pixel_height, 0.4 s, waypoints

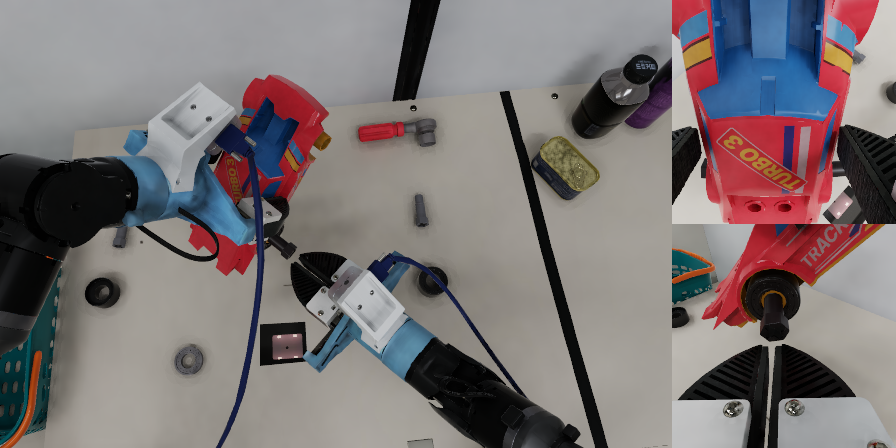R -45 577 146, -72 31 62, 66 1 75, 4. L -113 495 230, 39 81 44, 76 -1 -65, 93. Camera 723, -1 94 33, 100 1 0

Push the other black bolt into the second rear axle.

R289252153501500502499 L243180228500500500461
